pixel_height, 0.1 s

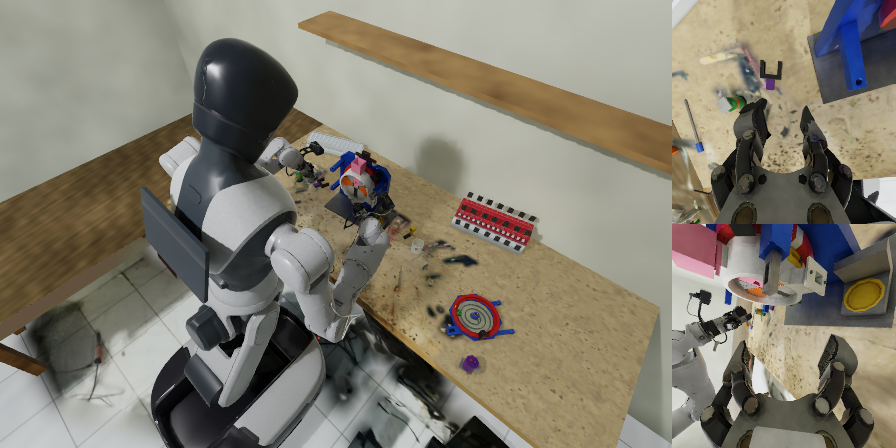R 101 992 891, -13 42 90, 56 78 -28, 100. L -104 1024 1131, 40 83 38, 59 9 -80, 43. Camera 1164, 0 77 63, 100 0 0

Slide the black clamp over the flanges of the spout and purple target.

R360209173500500500501 L312174120488502512499
